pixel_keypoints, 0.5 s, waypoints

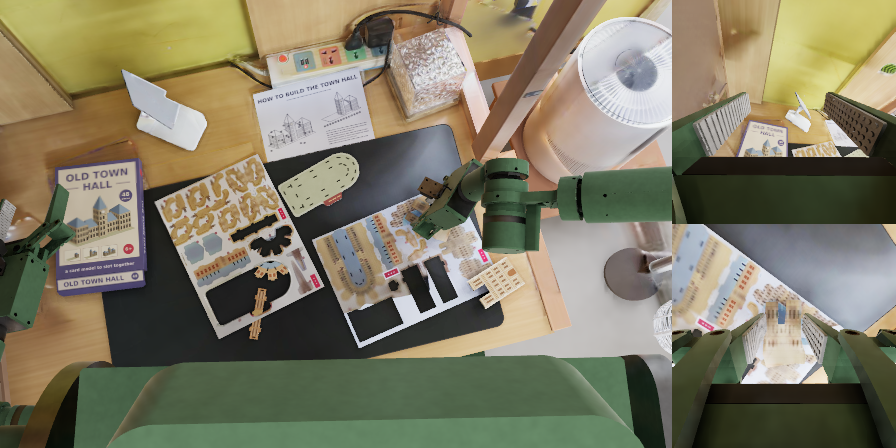R 162 -19 1165, -17 15 97, 54 -82 22, 46. L -439 -42 938, -2 -81 59, 94 -21 -26, 85. Camera 1160, 0 -26 -97

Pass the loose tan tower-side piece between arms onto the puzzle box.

R611464494581500495597464493
